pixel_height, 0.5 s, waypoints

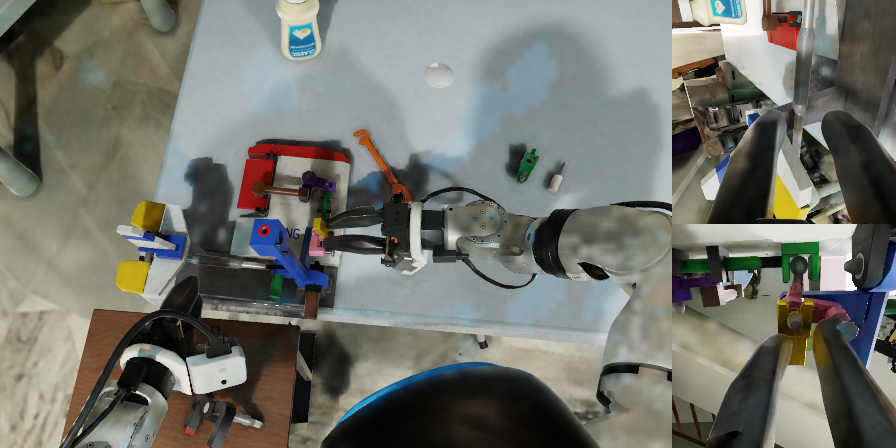R -3 583 214, -97 23 9, -11 -8 -99, 21. L -160 567 134, 16 48 86, -7 88 -48, 19. Camera 661, 0 94 35, 100 0 0

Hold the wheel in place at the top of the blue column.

R367226091501500501499 L192291094500500500501
